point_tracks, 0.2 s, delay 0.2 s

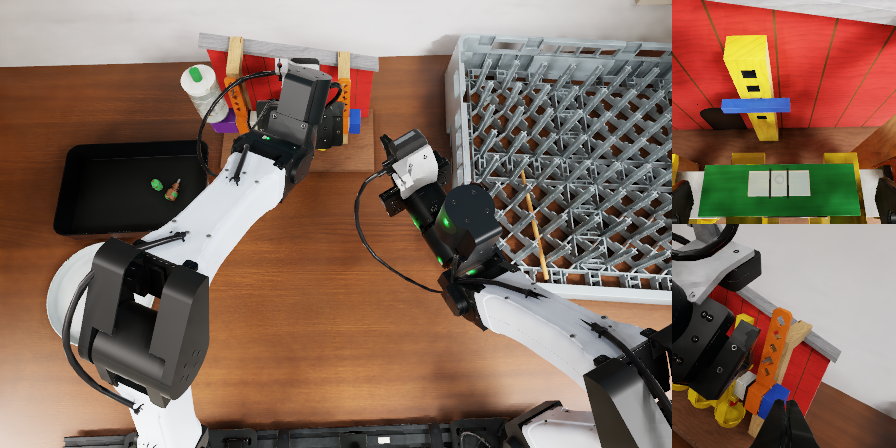R 74 -116 658, -45 -81 38, 86 -51 -6, 3. L -56 -187 762, 1 -48 88, 100 1 0, 87. Camera 792, 0 -36 -93
0: (430.9, 209.9, 0.613)
1: (380.5, 148.1, 0.659)
2: (393.9, 140.0, 0.657)
10: (297.1, 134.4, 0.657)
11: (334.7, 113.3, 0.762)
12: (271.2, 112.6, 0.762)

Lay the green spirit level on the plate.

0: (431.0, 209.7, 0.613)
1: (380.5, 147.9, 0.659)
2: (393.8, 139.9, 0.657)
10: (296.8, 130.4, 0.663)
11: (334.0, 109.5, 0.768)
12: (270.6, 109.2, 0.768)
